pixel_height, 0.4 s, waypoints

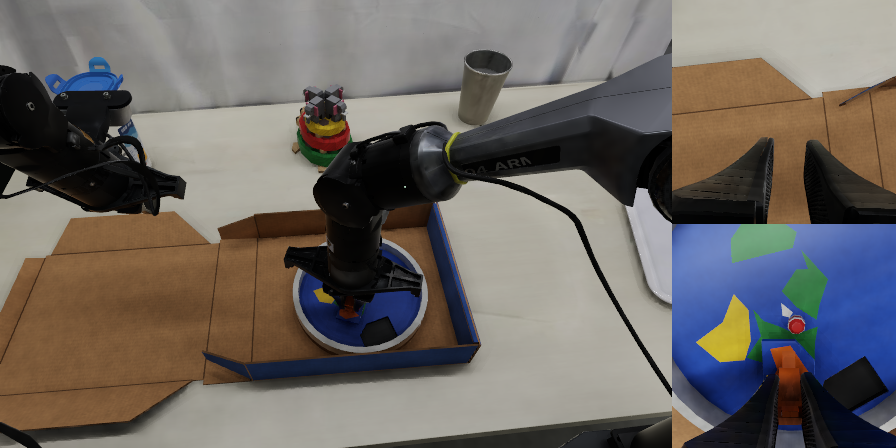R 13 494 272, -1 100 1, 96 1 -27, 11. L -248 384 346, 3 92 40, 100 0 -8, 18. Camera 548, -1 78 63, 100 2 0

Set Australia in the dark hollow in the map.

R356301059500460499489 L139202164500501500499
